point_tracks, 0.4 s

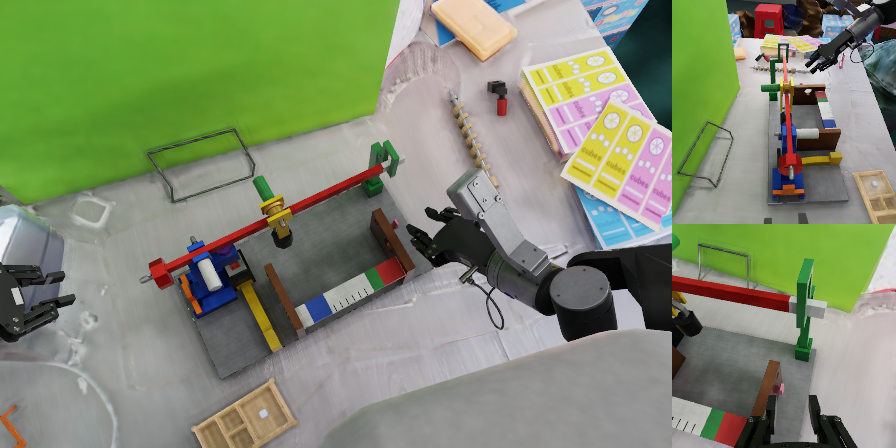R 123 -1 847, -56 -34 76, 74 -62 27, 29. L -326 77 711, 70 -15 70, 47 83 -30, 25. Camera 928, 0 -34 -94
0: (489.1, 256.2, 0.756)
1: (412.2, 234.7, 0.841)
2: (437.0, 212.7, 0.854)
10: (-61.8, 315.6, 0.627)
11: (63.6, 306.6, 0.704)
12: (50.9, 273.2, 0.717)

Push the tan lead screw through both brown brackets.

0: (522.3, 250.6, 0.756)
1: (447.7, 225.6, 0.847)
2: (474.1, 207.1, 0.858)
10: (-61.8, 315.6, 0.627)
11: (63.8, 306.9, 0.704)
12: (50.7, 272.7, 0.717)
